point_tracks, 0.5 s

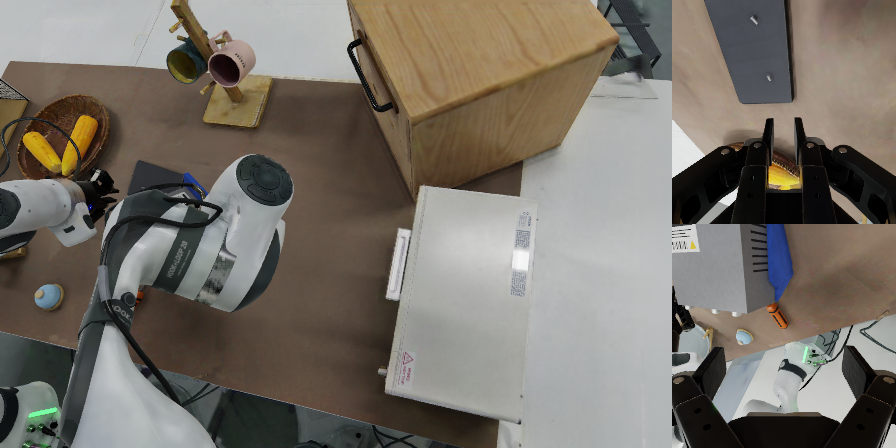R -246 59 768, -48 32 81, 51 86 -3, 88. L -531 -69 1028, 3 -14 99, -36 92 14, 21. Camera 924, -18 -35 -92
0: (214.3, 237.4, 0.670)
1: (181.4, 231.6, 0.770)
2: (212.1, 283.9, 0.766)
10: (80.3, 199.0, 0.909)
11: (108.9, 202.9, 1.031)
12: (113.8, 186.9, 1.025)

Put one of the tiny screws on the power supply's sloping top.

0: (214.2, 237.4, 0.670)
1: (181.5, 231.6, 0.770)
2: (212.2, 284.0, 0.766)
10: (85.7, 160.7, 0.936)
11: (118.6, 182.7, 1.052)
12: (120.8, 166.5, 1.057)
